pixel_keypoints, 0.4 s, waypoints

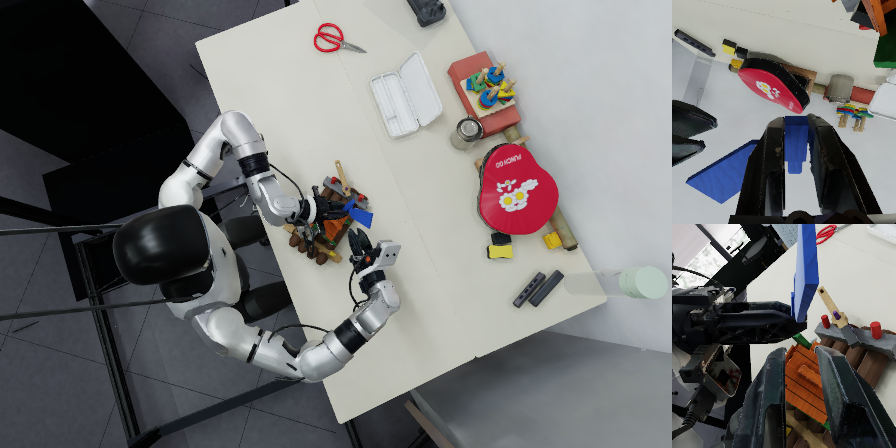R 45 20 855, -34 -85 41, 81 -3 59, 18. L 20 -32 884, 81 -2 59, -33 -85 42, 13. Camera 1040, 0 -19 -98

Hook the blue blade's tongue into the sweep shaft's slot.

R536601500513529506530529506 L464475494507472491510482494
